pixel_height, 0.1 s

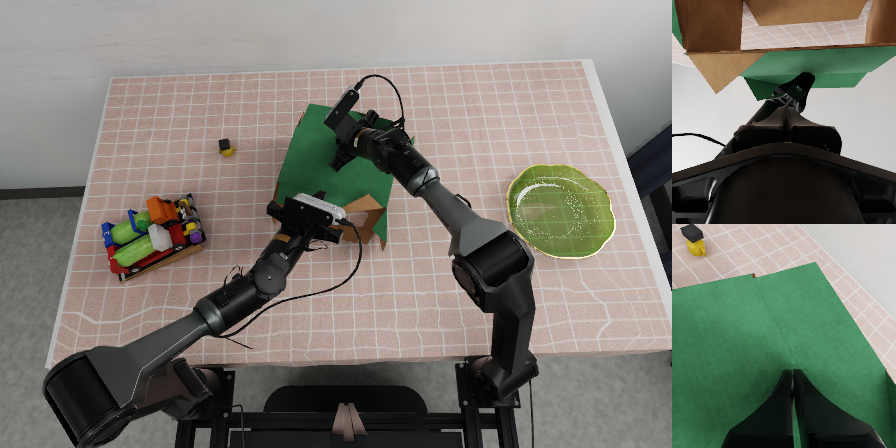R -5 758 509, -38 73 58, 60 -28 75, 0. L -43 694 331, 39 38 84, -91 0 42, 0. Camera 915, -2 93 37, 100 2 0

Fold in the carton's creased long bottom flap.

R343142146496500497500 L317203209496501501500
